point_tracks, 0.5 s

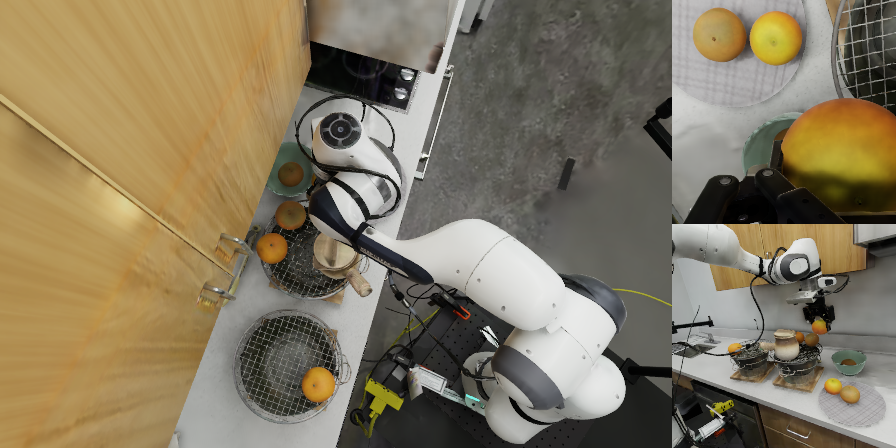R -21 -99 1104, -8 17 98, -57 80 -18, 73. Camera 1510, 0 -27 -96
0: (330.5, 167.6, 0.986)
1: (338.4, 166.9, 1.113)
2: (315.9, 197.7, 1.096)

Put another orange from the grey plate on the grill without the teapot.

0: (330.0, 206.0, 0.887)
1: (334.1, 207.0, 1.010)
2: (319.6, 226.3, 1.001)
